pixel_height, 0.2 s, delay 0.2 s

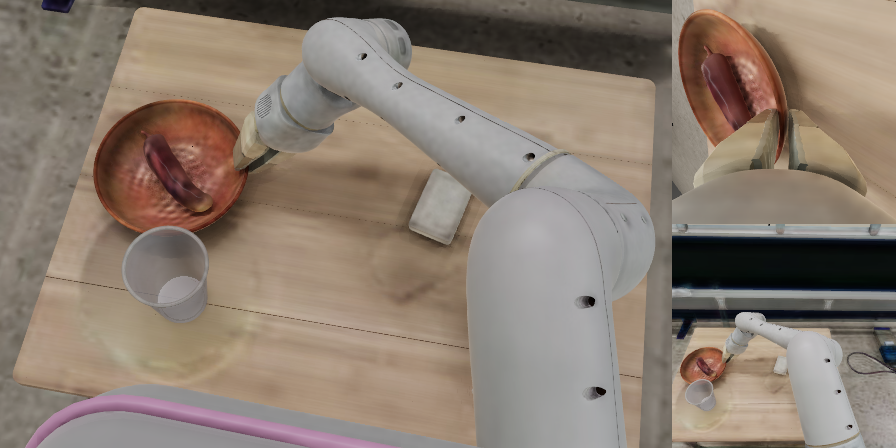R -126 1025 556, -58 81 -6, 81 59 7, 8. Camera 1068, 0 91 41, 100 0 0

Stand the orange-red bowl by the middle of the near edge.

R241146082500500500492
